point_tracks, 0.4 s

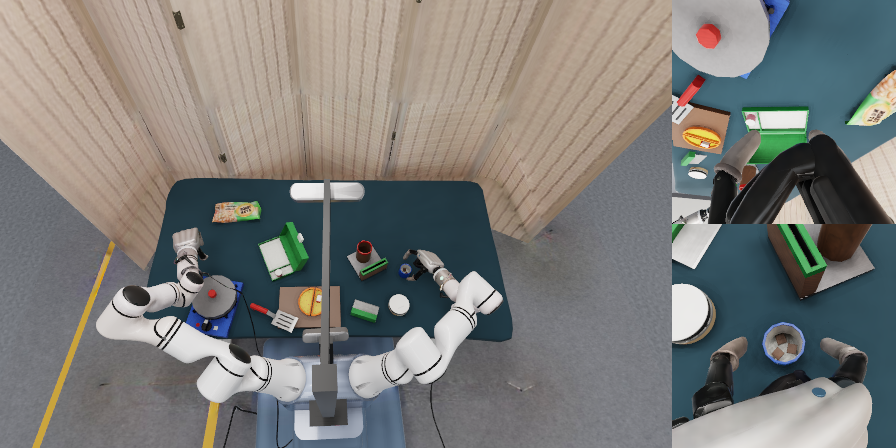R 278 172 1458, -61 42 67, -7 -87 48, 75, tips 13 80 138, 5 145 152, -8 78 94, -25 81 77, -43 76 77. L -457 90 1294, 41 29 86, -39 -80 45, 44, tips 22 91 124, 45 128 144, 34 76 79, 51 74 70, 61 80 51. Camera 1396, 1 -49 -87
0: (432.1, 257.1, 1.378)
1: (409.9, 279.9, 1.435)
2: (405.9, 257.1, 1.481)
3: (0.013, 0.080, 0.138)
4: (0.005, 0.145, 0.152)
5: (-0.008, 0.078, 0.094)
6: (-0.025, 0.081, 0.077)
7: (-0.043, 0.076, 0.077)
10: (175.9, 241.4, 1.190)
11: (201.0, 242.4, 1.309)
12: (205.3, 258.0, 1.279)
13: (0.022, 0.091, 0.124)
14: (0.045, 0.128, 0.144)
15: (0.034, 0.076, 0.079)
16: (0.051, 0.074, 0.070)
17: (0.061, 0.080, 0.051)

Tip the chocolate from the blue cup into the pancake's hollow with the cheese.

0: (429.4, 258.7, 1.386)
1: (407.3, 280.9, 1.444)
2: (403.7, 258.8, 1.489)
3: (0.013, 0.079, 0.139)
10: (175.9, 241.4, 1.190)
11: (200.8, 241.7, 1.310)
12: (205.5, 258.7, 1.278)
14: (0.045, 0.127, 0.144)
